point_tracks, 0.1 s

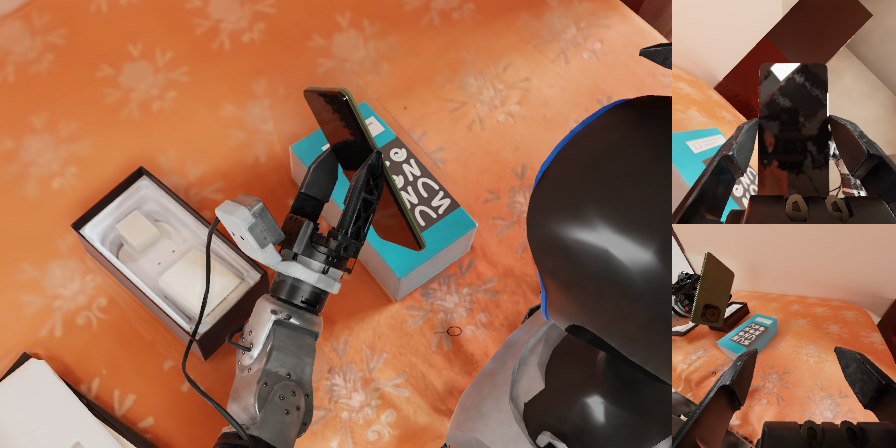R 276 -123 748, -88 -26 40, 43 -79 44, 82. L 14 -54 697, 38 -93 3, 47 16 -87, 73. Camera 786, 0 -45 -89
0: (782.7, 115.5, 0.700)
1: (622.7, 130.1, 0.726)
2: (652.9, 49.9, 0.771)
10: (299.6, 291.0, 0.694)
11: (381.2, 165.3, 0.657)
12: (327.5, 155.1, 0.737)

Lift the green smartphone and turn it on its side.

0: (782.8, 115.5, 0.700)
1: (622.7, 130.1, 0.726)
2: (652.9, 49.9, 0.771)
10: (299.1, 285.7, 0.689)
11: (366.7, 156.1, 0.666)
12: (336.4, 149.1, 0.711)
